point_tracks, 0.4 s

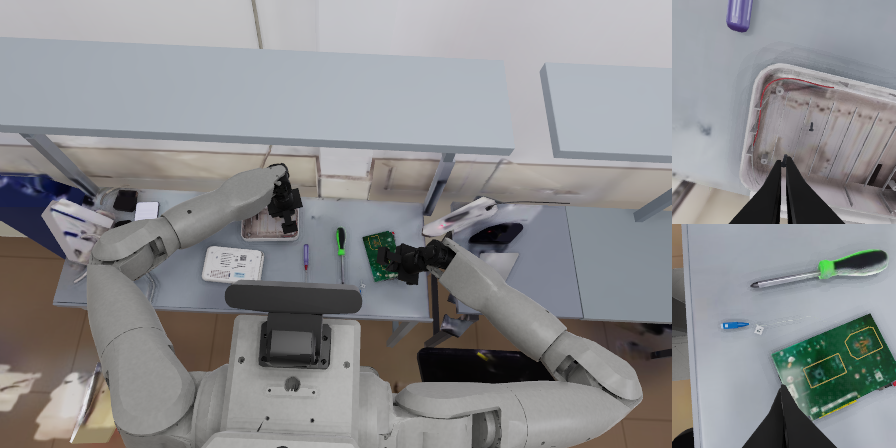R 156 131 1306, -51 25 82, 13 -92 36, 0. L -152 -28 1424, 3 46 89, -97 23 -9, 4. Camera 1372, 2 -38 -92
0: (417.6, 261.9, 1.208)
1: (389.9, 272.9, 1.303)
2: (390.5, 266.2, 1.310)
10: (282.4, 195.6, 1.317)
11: (283.8, 216.0, 1.423)
12: (291.2, 214.3, 1.425)

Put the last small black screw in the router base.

10: (267.7, 202.0, 1.335)
11: (272.3, 223.2, 1.438)
12: (278.1, 220.7, 1.441)
